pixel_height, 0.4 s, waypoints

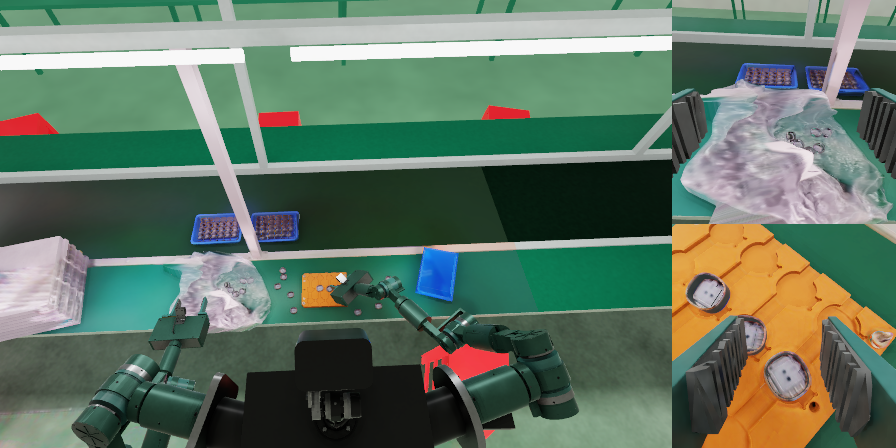R -4 1394 657, -48 75 46, 70 0 72, 38. L -483 1156 478, -3 36 93, 100 -4 5, 80. Camera 1440, 0 82 57, 100 1 0

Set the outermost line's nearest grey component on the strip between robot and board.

R353289067505509504498 L192303284500500500499
